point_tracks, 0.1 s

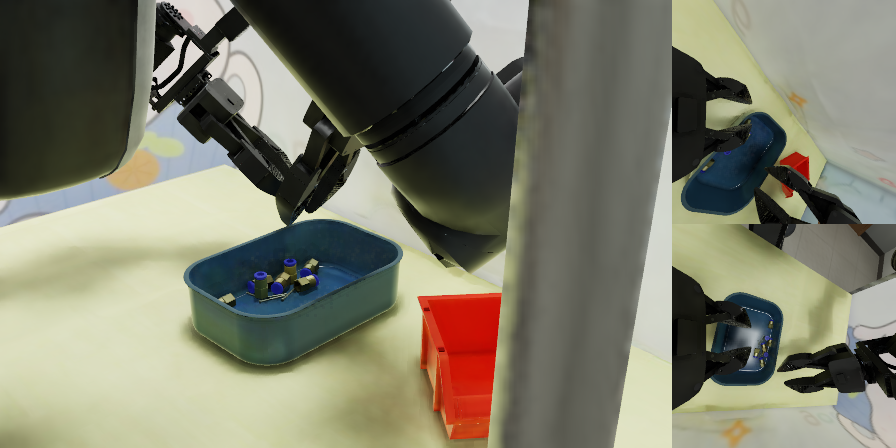R -38 -14 918, -39 69 60, 57 -34 75, 36. L -57 -45 1054, 70 69 17, -10 33 -94, 39. Camera 498, 0 -91 -41
0: (344.6, 127.7, 0.845)
1: (285.3, 219.6, 0.896)
2: (316.0, 202.9, 0.939)
10: (222.0, 120.6, 1.033)
11: (287.3, 195.7, 1.026)
12: (294.3, 181.8, 1.082)

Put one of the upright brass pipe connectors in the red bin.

0: (342.7, 130.3, 0.848)
1: (284.0, 222.2, 0.899)
2: (314.1, 205.0, 0.942)
10: (228.0, 127.1, 1.036)
11: (293.7, 201.2, 1.032)
12: (299.5, 188.3, 1.082)
